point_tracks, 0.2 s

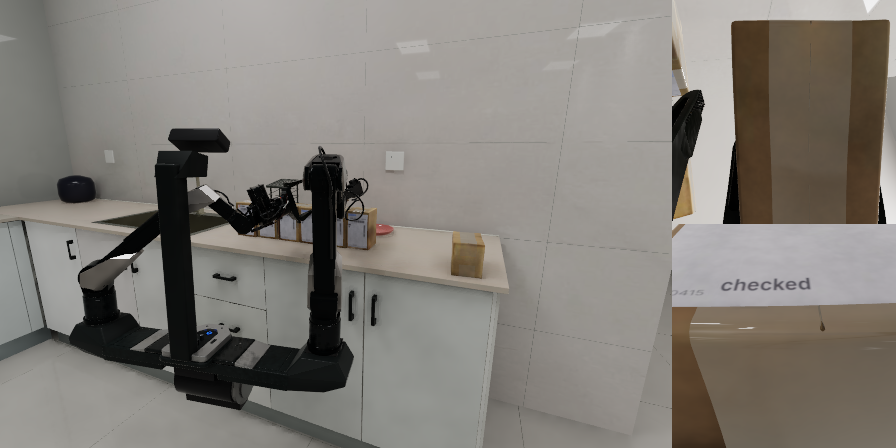R -27 -113 1124, -11 -30 95, 28 91 31, 86. L -98 -100 1164, 76 -41 50, -28 -90 -32, 105. Camera 371, 0 -97 -22
0: (331.3, 198.7, 1.010)
1: (323.4, 175.9, 1.107)
2: (332.4, 205.2, 1.140)
10: (279.2, 209.0, 1.105)
11: (302.6, 178.8, 1.144)
12: (313.5, 212.0, 1.184)

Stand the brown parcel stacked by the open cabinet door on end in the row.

0: (331.3, 198.7, 1.010)
1: (324.6, 179.3, 1.111)
2: (331.4, 201.9, 1.136)
10: (284.3, 206.8, 1.106)
11: (307.2, 176.4, 1.145)
12: (318.3, 209.6, 1.186)
